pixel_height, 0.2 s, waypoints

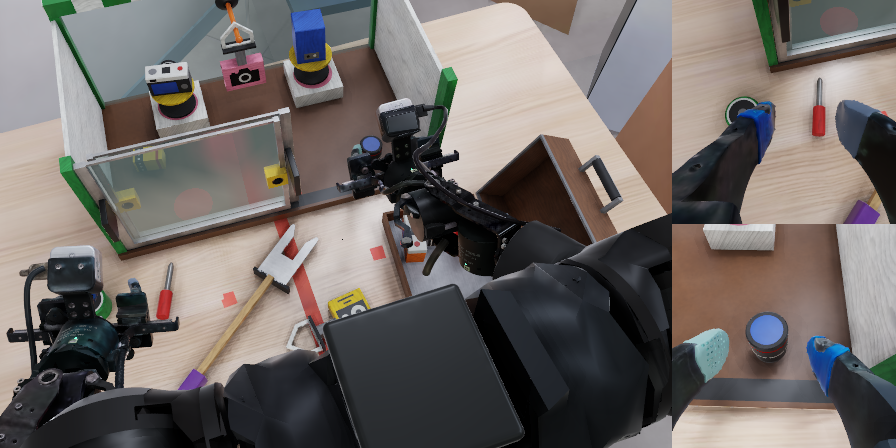R 60 709 512, -27 51 82, 95 0 31, 54. L -252 647 271, -10 59 80, 99 4 10, 37. Camera 787, 0 88 48, 100 0 0

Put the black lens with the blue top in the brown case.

R378147077501499501501 L106254160509486499501
